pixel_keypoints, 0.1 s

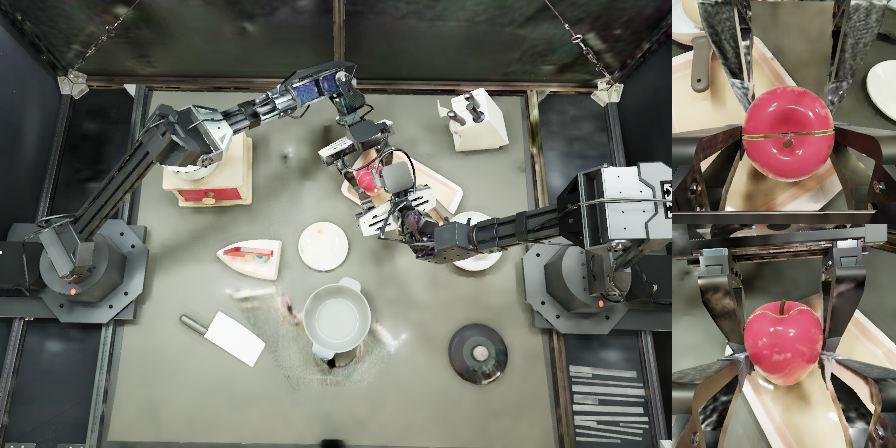R 79 -73 1010, -34 -55 77, 91 -38 13, 51. L 76 -81 1031, 37 86 35, -89 43 -13, 54. Camera 1001, 0 -28 -96

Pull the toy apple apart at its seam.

R566494500525454501553436499 L511351504519443504548421504
